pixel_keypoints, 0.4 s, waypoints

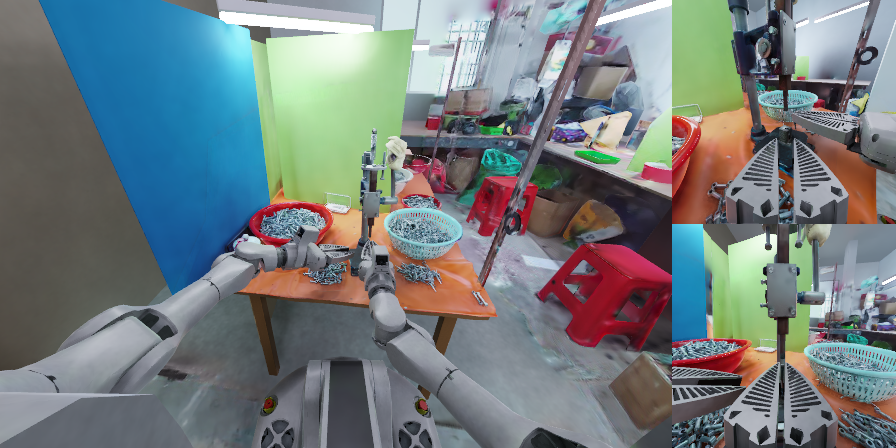R 119 71 844, 1 -46 89, 100 0 -1, 6. L 41 96 846, 81 1 58, 52 42 -74, 25. Base. Camera 594, 0 -87 -50

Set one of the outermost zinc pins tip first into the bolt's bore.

R539561508533530507537530507 L482545500517548495507536504 B500500500
